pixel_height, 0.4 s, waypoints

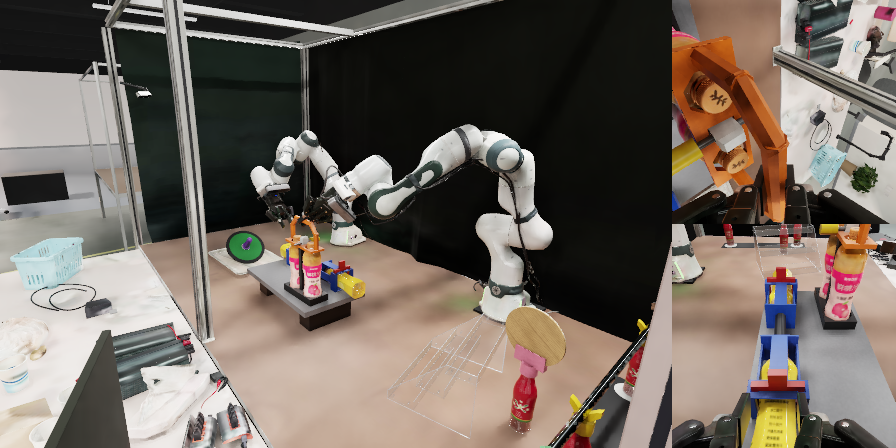R -224 484 1655, 49 61 -62, -79 0 -62, 41. L -116 362 1274, -80 60 7, -56 -69 -47, 17. Camera 755, 0 28 96, 100 0 0

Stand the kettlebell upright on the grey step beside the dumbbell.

R287224271500500500501 L302224383499501500483
